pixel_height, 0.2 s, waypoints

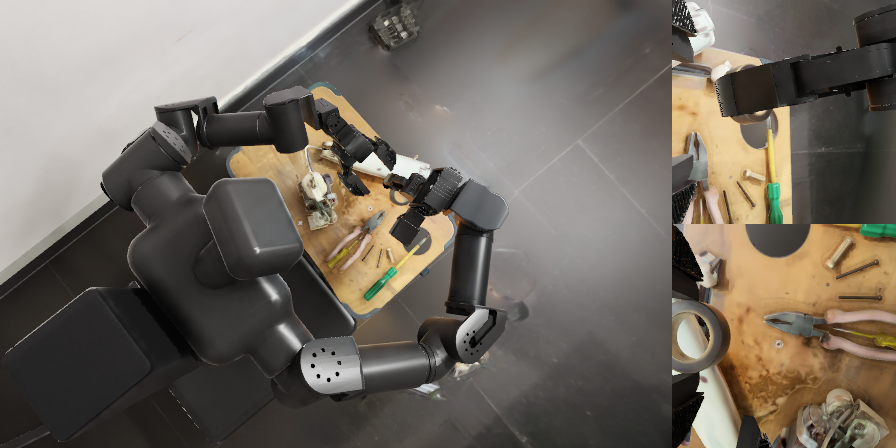R 167 1315 236, -21 97 14, -81 -25 54, 56. L 116 1313 268, 57 67 -48, -71 10 -70, 70. Camera 1460, 0 99 12, 100 0 0

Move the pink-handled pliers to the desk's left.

R404206142499505499484 L380191139511517501499
